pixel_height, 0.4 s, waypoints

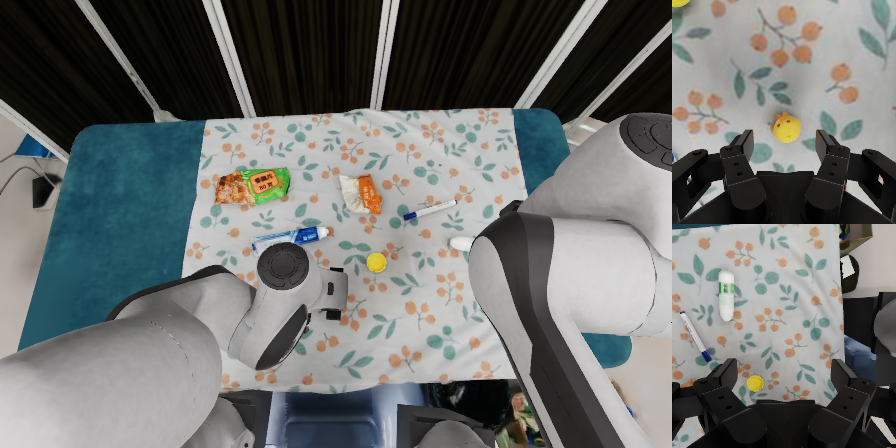R 259 562 149, 2 100 -3, -8 -3 -100, 85. L -70 795 126, 1 100 0, -7 0 -100, 58. Camera 870, -1 93 37, 100 1 0

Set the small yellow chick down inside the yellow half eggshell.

L308307054500500500501
